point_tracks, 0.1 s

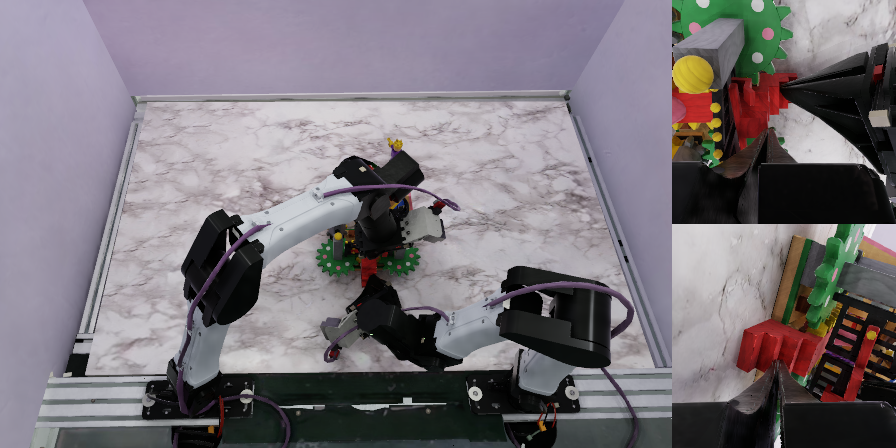R 72 117 984, -43 -40 81, -30 -78 -54, 0. L 76 60 938, 32 49 81, 3 85 -52, 0. Camera 944, 0 -50 -87
0: (403.0, 313.1, 0.886)
1: (372.5, 284.6, 0.989)
2: (370.0, 277.6, 0.978)
10: (357.1, 224.8, 0.840)
11: (375.0, 259.1, 0.933)
12: (374.2, 250.0, 0.943)

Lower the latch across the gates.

0: (401.3, 307.1, 0.885)
1: (371.3, 276.8, 0.986)
2: (369.3, 269.7, 0.975)
10: (358.1, 227.0, 0.854)
11: (374.3, 259.9, 0.948)
12: (373.4, 250.9, 0.958)
